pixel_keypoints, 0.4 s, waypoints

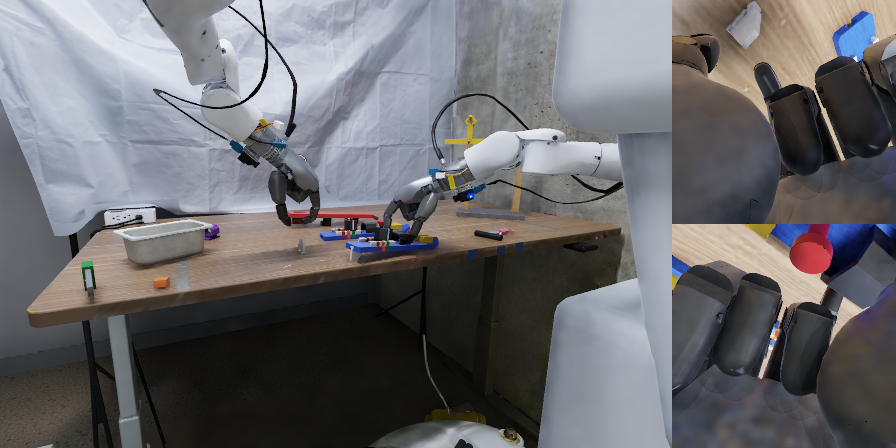R 150 32 823, -11 98 15, 53 19 -83, 41, tips -72 -141 220, -72 -193 221, -31 -144 124, -10 -148 122, 4 -150 111. L -89 -7 785, -18 90 39, 75 -14 65, 28, tips -51 142 226, -49 179 226, -23 143 133, -3 147 129, 11 154 117. Camera 228, 0 -98 -20

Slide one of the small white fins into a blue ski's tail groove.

R572443500562519480568522521t500500500i500500500 L468435506470509508450516502t500500500i500499500m500500500
